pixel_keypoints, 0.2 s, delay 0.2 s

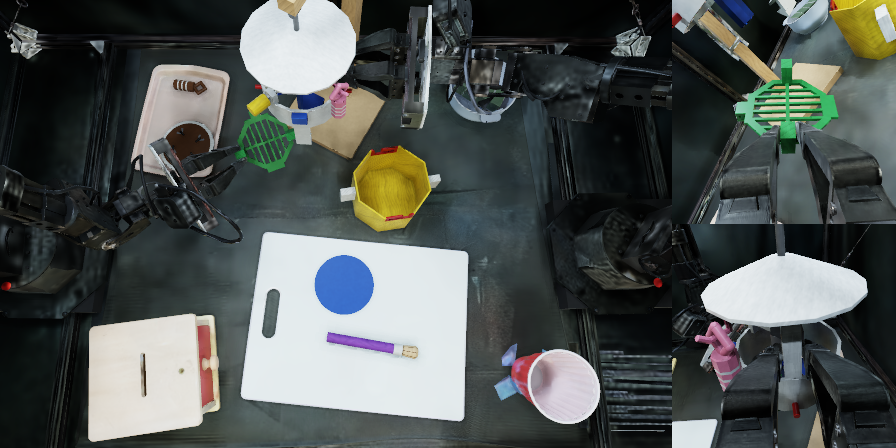R 5 -197 513, -100 -8 5, 9 -95 29, 14. L -157 -108 656, 81 -51 28, 37 82 44, 11. Camera 721, 1 -24 -97

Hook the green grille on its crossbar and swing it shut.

R601273503504275508505255501 L327439508401396497396379501
